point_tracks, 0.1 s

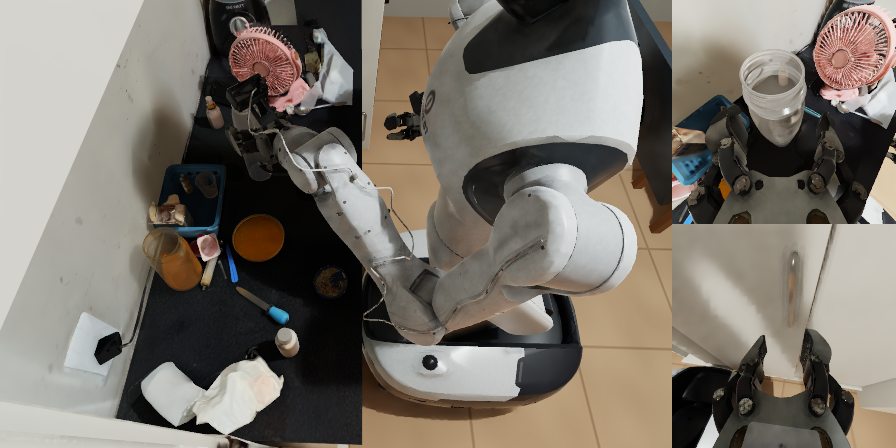R 162 -292 1283, -98 18 10, -11 -86 49, 49. L -175 -205 849, -61 -42 67, 75 -58 33, 93. Camera 1216, 0 -49 -87
0: (426.4, 122.5, 1.271)
1: (389.8, 138.6, 1.266)
2: (386.0, 122.1, 1.300)
10: (281.7, 140.9, 0.768)
11: (273.1, 111.2, 0.867)
12: (228.2, 138.5, 0.830)

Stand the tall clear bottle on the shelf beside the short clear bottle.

0: (426.4, 122.5, 1.271)
1: (389.8, 138.8, 1.266)
2: (386.0, 121.9, 1.300)
10: (278.9, 139.7, 0.775)
11: (263.6, 114.8, 0.868)
12: (234.4, 132.2, 0.844)
